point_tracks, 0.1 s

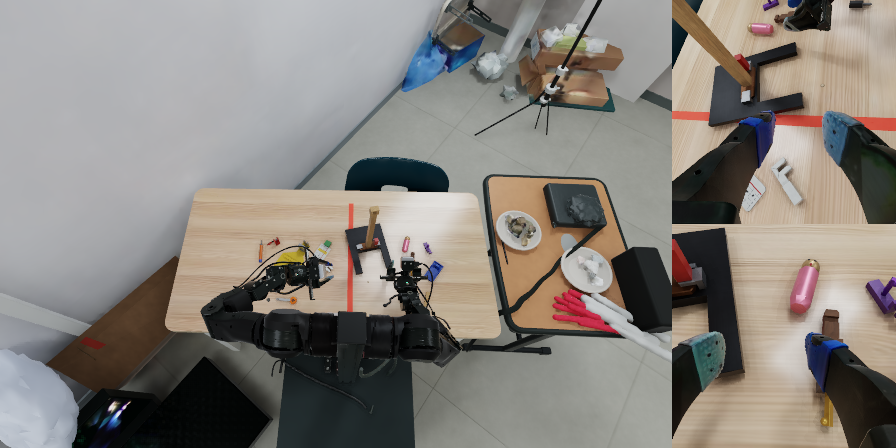R 239 139 1355, 1 -58 81, 100 1 0, 50. L -15 154 1210, 84 -3 55, 12 98 -14, 30. Camera 1328, 0 -46 -89
0: (405.5, 285.0, 1.257)
1: (391.2, 261.7, 1.355)
2: (410.2, 261.8, 1.355)
10: (298.9, 274.5, 1.145)
11: (332.3, 278.5, 1.207)
12: (330.5, 263.1, 1.214)

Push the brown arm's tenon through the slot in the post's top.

0: (409.0, 286.6, 1.251)
1: (395.5, 263.0, 1.351)
2: (415.0, 264.0, 1.349)
10: (299.0, 274.5, 1.145)
11: (332.3, 278.6, 1.207)
12: (330.5, 263.1, 1.214)
